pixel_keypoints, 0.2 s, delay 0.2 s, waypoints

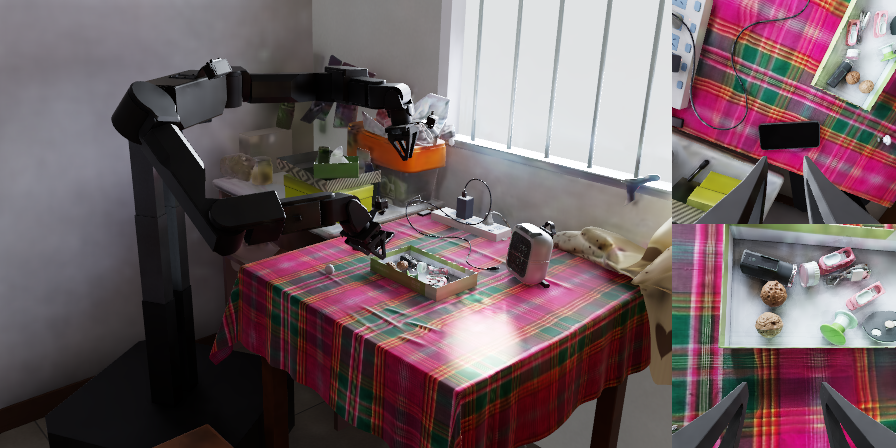R 101 75 1868, 46 72 52, 61 17 -77, 56. L 199 -193 2030, 18 95 25, -46 30 -84, 27. Camera 792, 0 -94 -34

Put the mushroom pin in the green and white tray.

R500494506505538509528548511 L564335500567401498574394502
